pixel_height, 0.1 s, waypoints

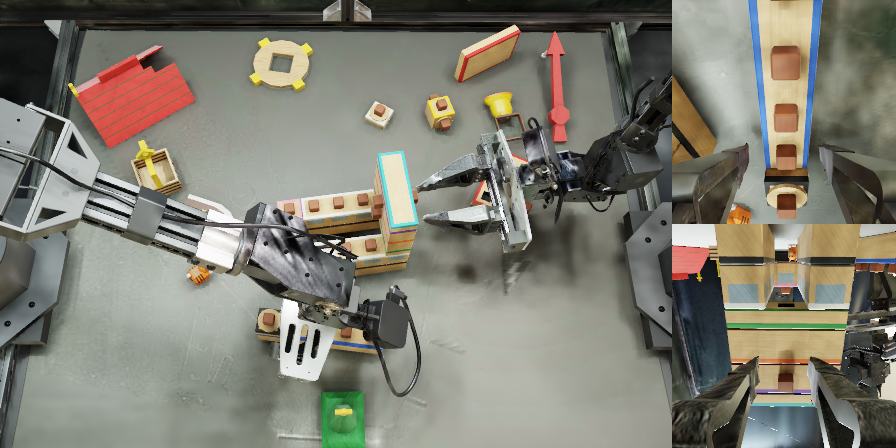R 115 738 335, -99 -1 -14, 14 0 -99, 35. L -61 813 199, -24 97 4, -14 1 -99, 54. Camera 839, 0 92 38, 100 0 0

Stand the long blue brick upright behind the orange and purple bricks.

R429203102500500500499 L285326019500500502501
